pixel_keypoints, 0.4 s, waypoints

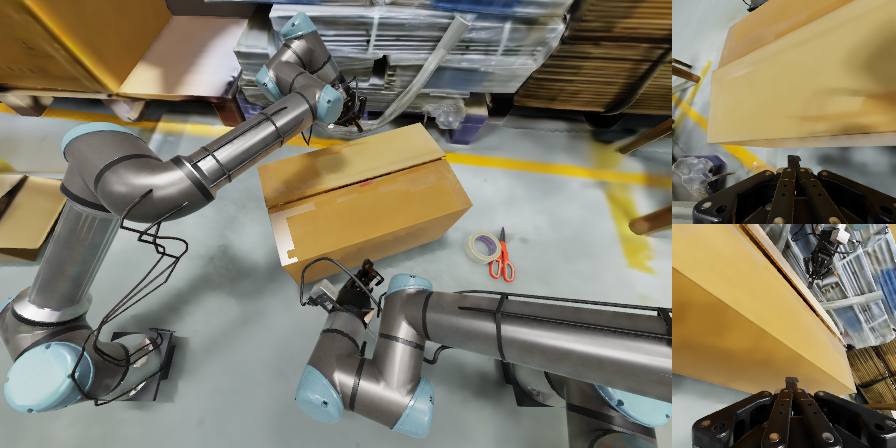R 79 101 609, 35 -52 78, 61 -51 -61, 0. L 75 -306 787, 54 50 68, -83 45 33, 0. Camera 854, -1 -41 -91

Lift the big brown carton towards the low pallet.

R511594611522550597529544592 L505334566522381553527376553
